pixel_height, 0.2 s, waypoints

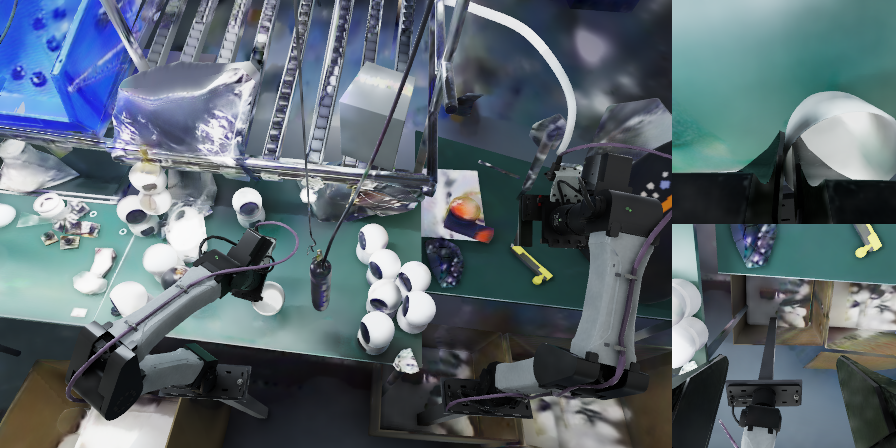R 436 675 380, 4 88 48, 100 -2 -5, 87. L -195 900 345, 9 94 33, 96 1 -27, 6. Camera 983, 1 85 53, 100 -1 0

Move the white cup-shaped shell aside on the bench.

L256306081499493500494
